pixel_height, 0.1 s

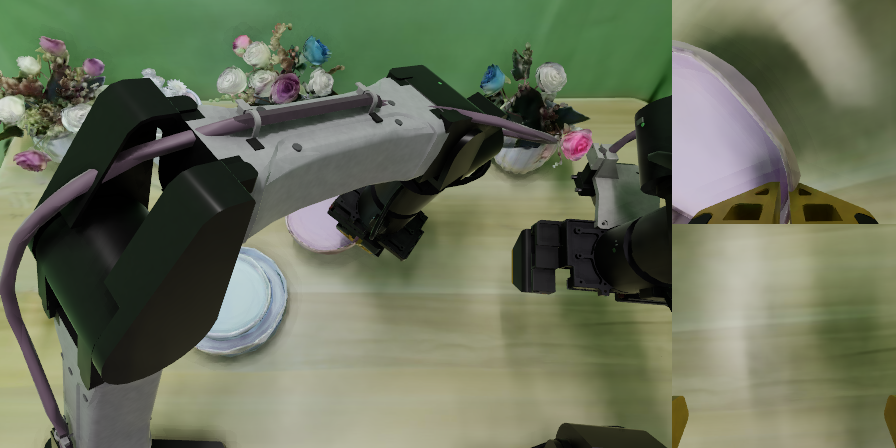R 247 457 188, 2 97 25, 100 1 -9, 93. L 24 525 269, -26 96 13, 79 29 -54, 2. Camera 589, -1 88 48, 100 1 0

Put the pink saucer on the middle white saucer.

R579273132500500500501 L315250105502491497498
